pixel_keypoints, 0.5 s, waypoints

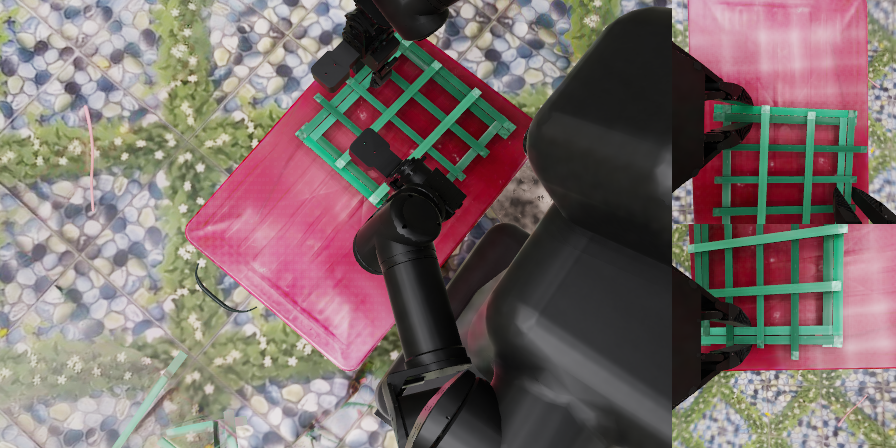R 57 -272 1344, 0 23 97, -74 -66 16, 31. L 101 -26 1282, -13 10 99, 68 -72 16, 30. Camera 1278, 0 -23 -97

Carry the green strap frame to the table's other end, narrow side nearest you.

R530229504537285504520266502 L584459508574461507561487508
